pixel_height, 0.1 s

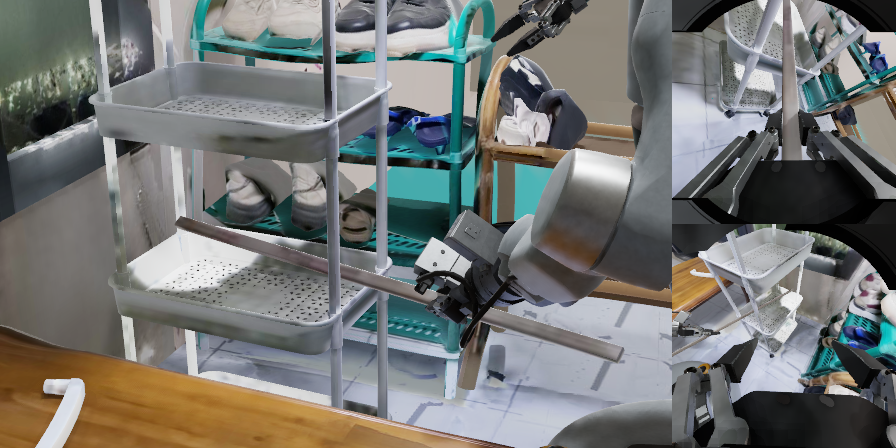R 256 374 1674, -80 60 -8, -11 -1 99, 98. L 132 645 1323, -34 56 76, 51 -57 64, 20. Camera 736, 0 37 93, 100 0 0

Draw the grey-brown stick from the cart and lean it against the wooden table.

L444301107502511495480
